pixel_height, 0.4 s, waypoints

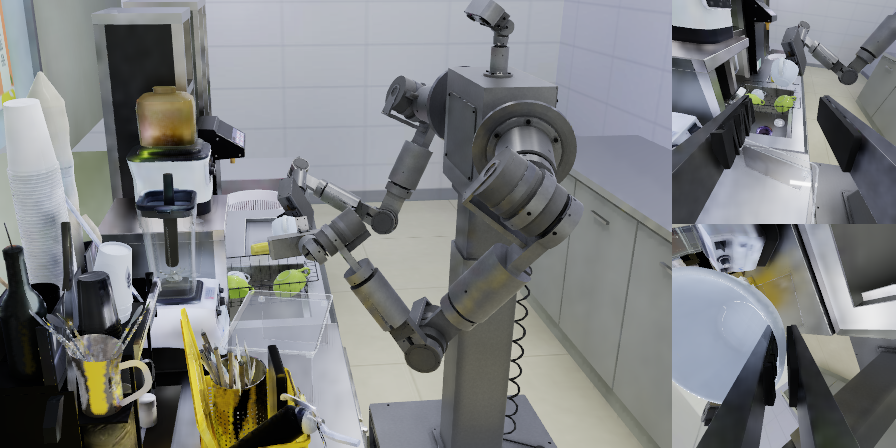R -125 752 1954, -4 47 -88, 37 83 42, 7. L -85 618 1600, -15 27 95, 98 -10 18, 48. Camera 1192, 0 34 94, 100 0 0

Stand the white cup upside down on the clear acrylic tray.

R302242468446488509493 L300220588507506510498
